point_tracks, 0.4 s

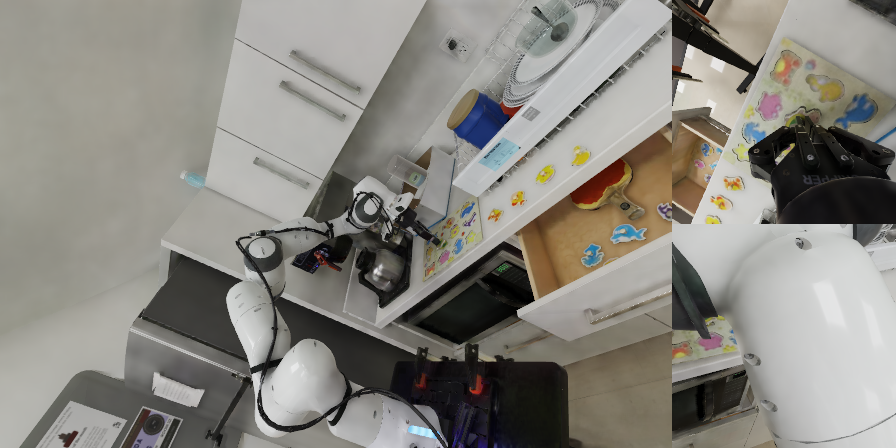R 357 61 1167, 79 61 6, 12 -25 96, 12. Camera 567, -89 -43 -16
0: (409.6, 220.5, 1.159)
1: (436.3, 242.3, 1.152)
2: (434.7, 239.6, 1.182)

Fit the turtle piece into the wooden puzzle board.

0: (408.7, 220.9, 1.161)
1: (435.2, 242.1, 1.159)
2: (434.2, 240.5, 1.178)
